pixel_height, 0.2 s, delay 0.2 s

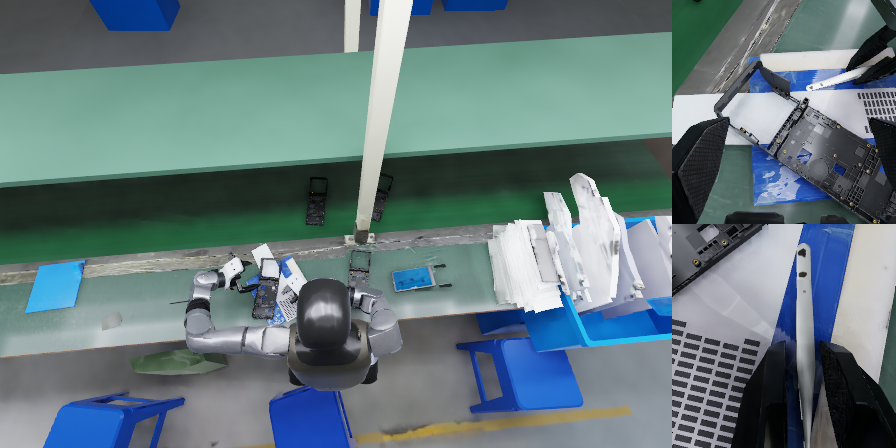R -147 1114 312, -44 79 43, 70 -1 72, 18. L -283 1002 338, 70 61 36, 46 -2 -89, 81. Camera 1131, -1 88 47, 100 1 0

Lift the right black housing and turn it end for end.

R298289048504500503499 L254274129500500500501
